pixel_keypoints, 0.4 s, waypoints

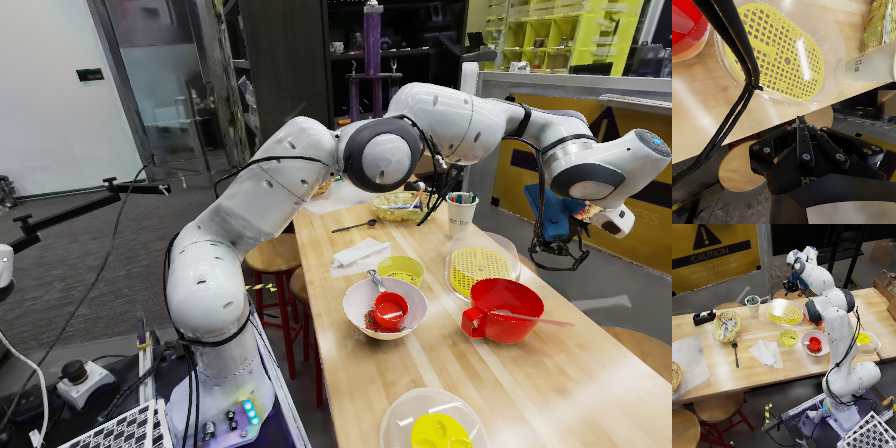R 498 63 831, -10 58 81, 0 -81 58, 0. Camera 551, -6 -88 -47

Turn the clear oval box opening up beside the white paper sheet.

R727495501697543497693530502
